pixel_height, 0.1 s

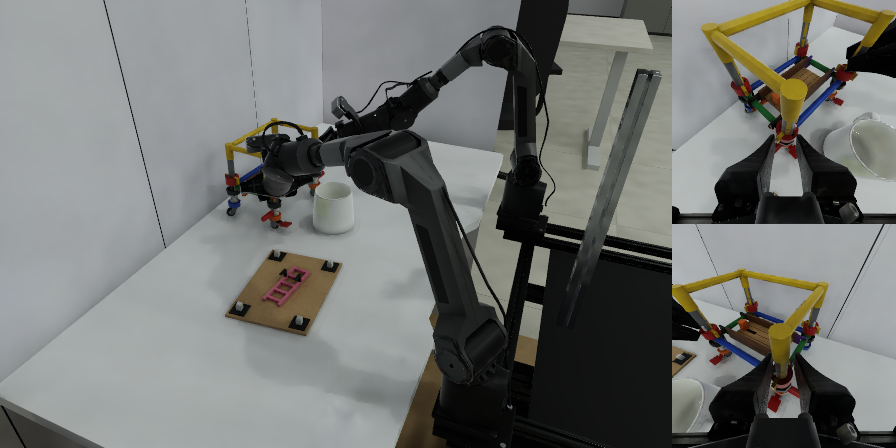R -51 518 1121, -91 42 -2, -2 0 100, 27. L -131 536 948, -18 69 70, 96 -1 27, 27. Camera 643, 0 55 84, 100 0 0

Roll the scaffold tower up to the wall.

R320163088500492485489 L277199087499492501490
